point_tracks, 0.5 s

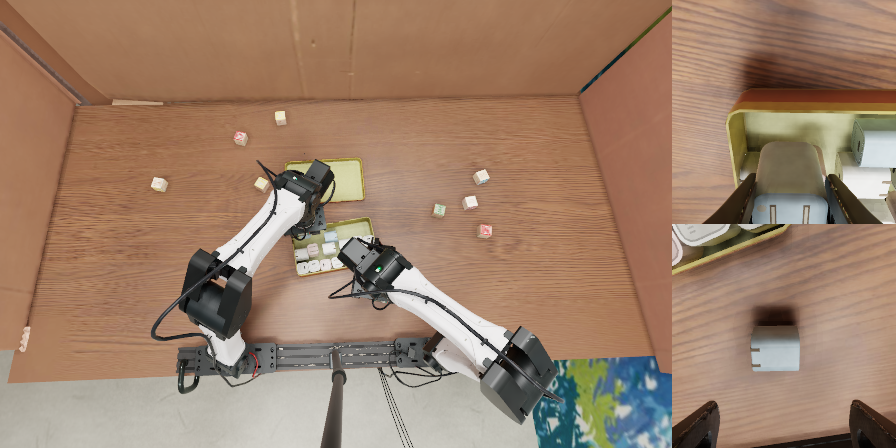R 93 161 829, 1 31 95, 99 14 -5, 64. L -80 17 879, -4 33 94, 99 -15 9, 29. Camera 932, 0 -29 -96
0: (379.5, 282.7, 0.715)
1: (356.9, 287.1, 0.831)
2: (390.9, 292.4, 0.827)
10: (302.4, 214.2, 0.765)
11: (314.5, 229.2, 0.881)
12: (295.6, 232.0, 0.876)

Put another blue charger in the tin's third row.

0: (379.5, 282.7, 0.715)
1: (357.0, 287.1, 0.832)
2: (390.9, 292.4, 0.827)
10: (308.2, 213.8, 0.765)
11: (318.5, 228.0, 0.881)
12: (303.7, 230.5, 0.878)
